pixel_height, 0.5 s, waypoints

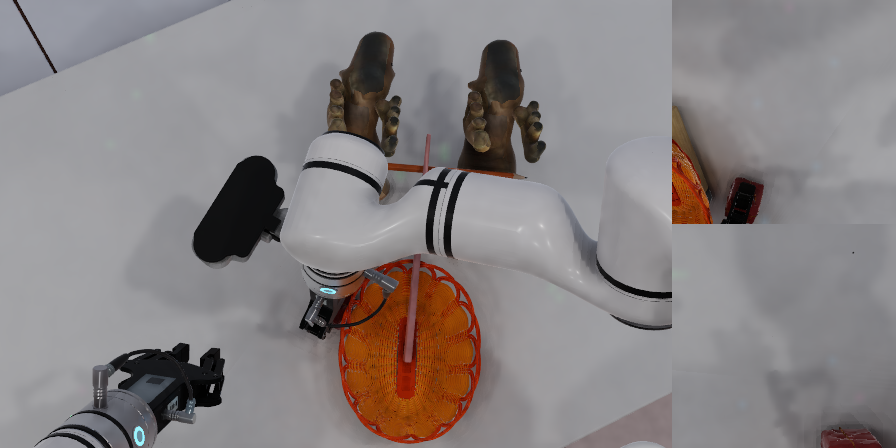R -3 973 245, 1 100 1, 46 -1 89, 35. L -122 871 172, 26 82 52, -97 19 18, 23. Camera 1002, 0 95 32, 100 0 0

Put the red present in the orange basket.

R325295070500495500496 L196358131500500500501
